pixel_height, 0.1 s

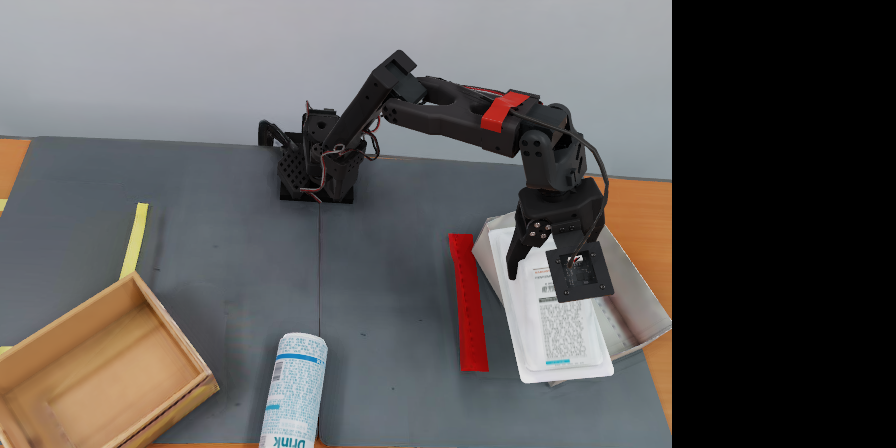R 265 423 237, 44 83 -35, 89 -46 3, 54. Camera 574, 9 84 54, 99 -10 0

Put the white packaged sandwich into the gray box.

R582242166497491495490
